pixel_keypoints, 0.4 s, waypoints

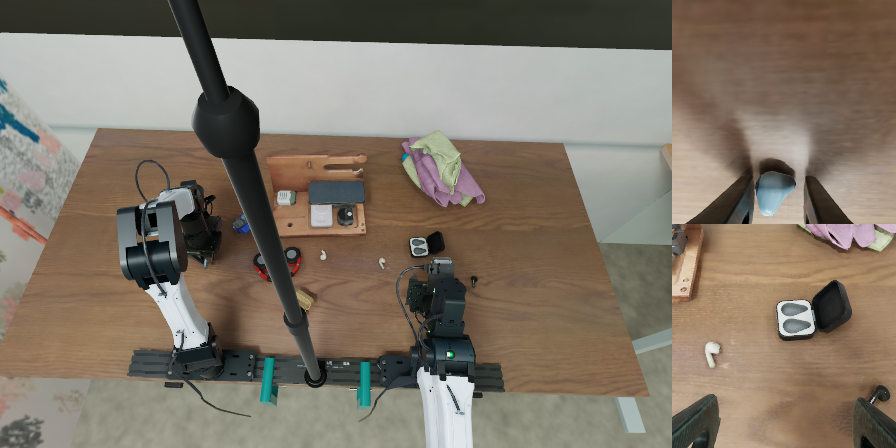R 218 130 912, 5 -44 89, 100 5 -3, 63. L -359 97 1072, -3 64 77, 100 8 -3, 24. Camera 1001, 1 -49 -87

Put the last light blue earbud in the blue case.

R601630500572580500610583500 L361512499378552500366551500
